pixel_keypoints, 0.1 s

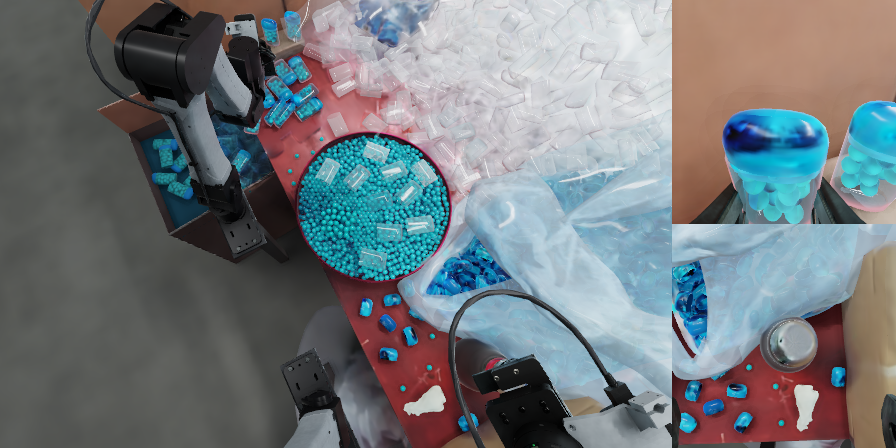R 232 212 375, 43 2 90, 45 86 -23, 98. L -206 -439 786, -14 -86 49, 99 -14 3, 34. Camera 723, 0 -25 -97

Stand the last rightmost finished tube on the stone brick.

R716868499 L416283514425233511406236511
